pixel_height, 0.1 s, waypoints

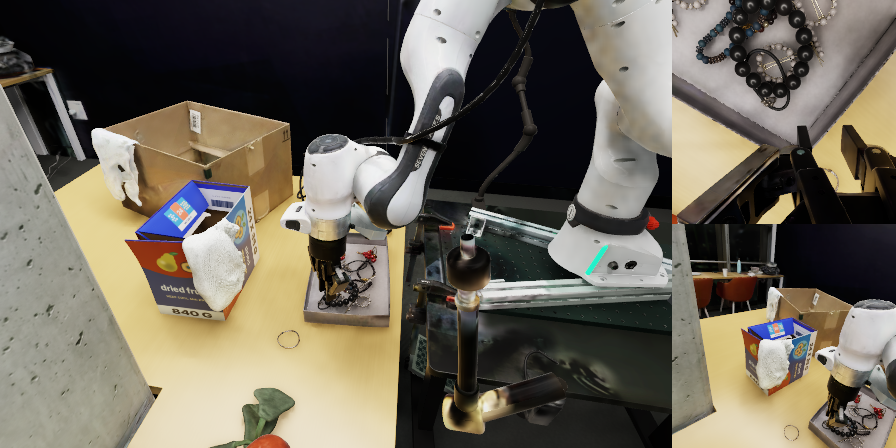R -19 591 595, -2 100 1, 49 1 -87, 29. Camera 683, 0 57 82, 100 0 0

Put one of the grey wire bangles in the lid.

R303310086499511498499
